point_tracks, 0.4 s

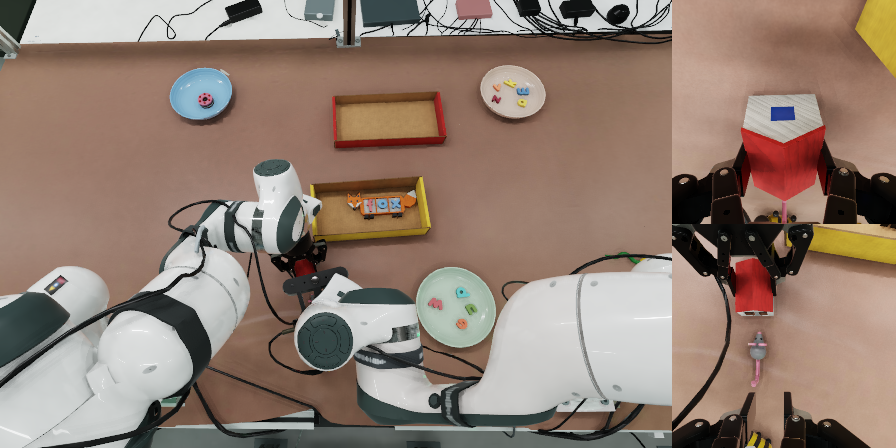R -22 204 779, -4 15 99, 97 -22 7, 27. L -81 122 914, 11 65 75, 97 -24 6, 52. Camera 938, -2 -33 -94
0: (326.6, 321.5, 0.661)
1: (315.8, 317.4, 0.778)
2: (336.2, 312.3, 0.781)
10: (296.0, 242.8, 0.824)
11: (318.3, 267.1, 0.917)
12: (291.7, 273.8, 0.912)

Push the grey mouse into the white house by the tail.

0: (316.5, 332.3, 0.682)
1: (307.9, 324.1, 0.800)
2: (328.1, 319.2, 0.802)
10: (296.0, 242.8, 0.824)
11: (311.0, 268.9, 0.915)
12: (299.1, 271.9, 0.913)
